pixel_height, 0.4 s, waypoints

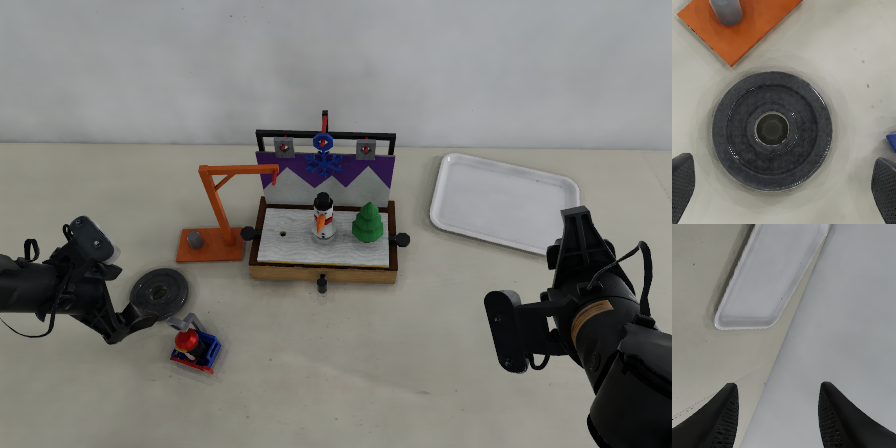R 254 392 224, 30 57 76, -29 -71 64, 43. L -304 560 271, 33 87 36, 70 3 -71, 98. Camera 628, 0 81 58, 100 0 0

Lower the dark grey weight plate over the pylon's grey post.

R572266236500500500501 L135291056500495497501
